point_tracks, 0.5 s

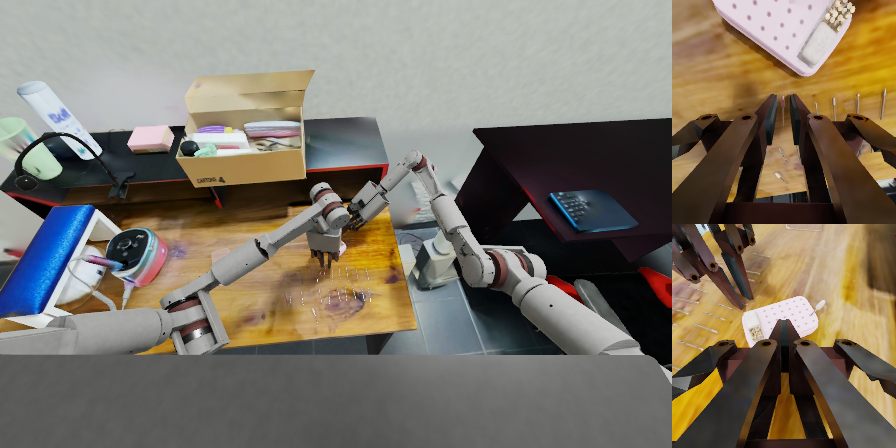R 5 32 861, -64 66 40, -44 -74 51, 0. L -30 117 825, 0 57 82, 99 13 -9, 15. Base. Head 0 55. Camera 765, 1 -58 -82
0: (363.4, 208.2, 0.813)
1: (338.9, 236.6, 0.856)
2: (336.1, 231.8, 0.866)
10: (324.7, 242.3, 0.727)
11: (331.7, 263.6, 0.824)
12: (320.5, 262.0, 0.827)
base: (0.000, 0.000, 0.000)
head: (0.000, 0.958)

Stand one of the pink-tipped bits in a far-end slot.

0: (363.3, 209.2, 0.814)
1: (339.1, 237.6, 0.857)
2: (336.3, 232.8, 0.867)
10: (324.9, 242.8, 0.732)
11: (332.2, 263.9, 0.829)
12: (320.4, 262.2, 0.832)
head: (0.000, 0.956)
